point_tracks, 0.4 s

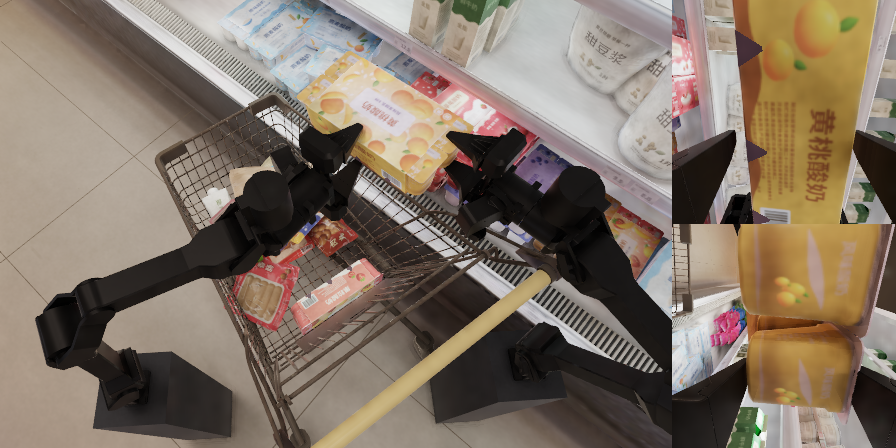R 172 -110 723, -73 -62 30, -4 -40 -92, 60. L 32 -117 735, 66 -69 30, -5 -45 -89, 82. Camera 1206, 0 -44 -90
0: (517.0, 199.3, 0.688)
1: (445.6, 164.5, 0.760)
2: (455.3, 135.9, 0.687)
10: (303.1, 200.4, 0.698)
11: (356.2, 126.7, 0.689)
12: (357.2, 166.2, 0.780)

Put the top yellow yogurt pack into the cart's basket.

0: (516.9, 199.3, 0.688)
1: (447.7, 158.1, 0.742)
2: (452.7, 143.5, 0.705)
10: (307.1, 196.2, 0.701)
11: (360.1, 122.8, 0.692)
12: (360.9, 162.7, 0.782)
